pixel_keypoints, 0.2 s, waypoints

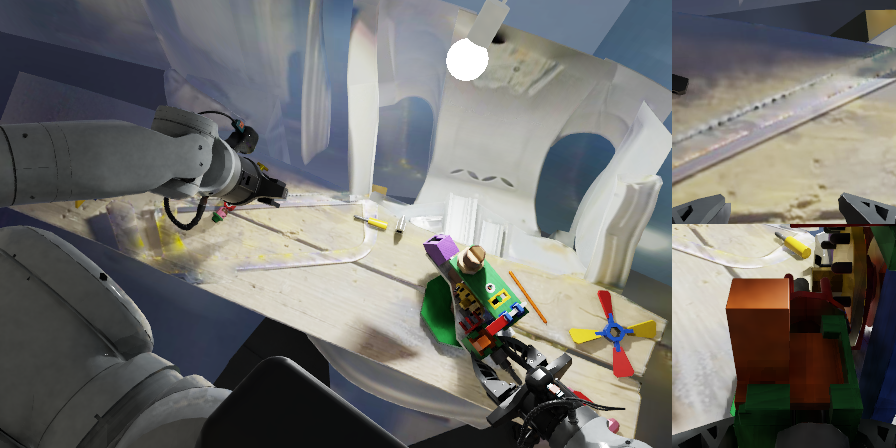R 233 197 878, -50 -49 71, 81 -56 19, 36. L -111 -46 941, 34 16 93, 90 24 -37, 41. Camera 972, 0 -33 -94

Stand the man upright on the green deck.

R709775500646696504655685496 L346478550396490554371463542
